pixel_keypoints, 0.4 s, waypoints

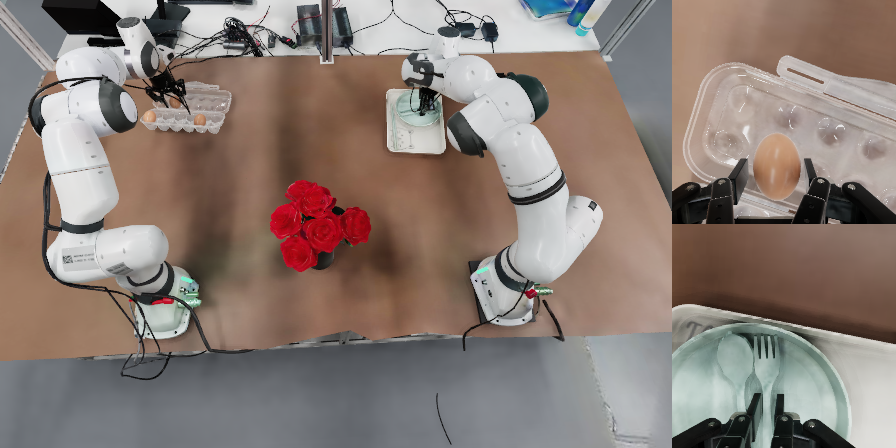R 339 -444 1443, -1 41 91, 14 90 -41, 18. L -630 -473 1437, 0 41 91, 96 -27 12, 55. Camera 1160, 1 -40 -91

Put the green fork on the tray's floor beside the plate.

R593296499585325499587336499 L327283501349316501332321501
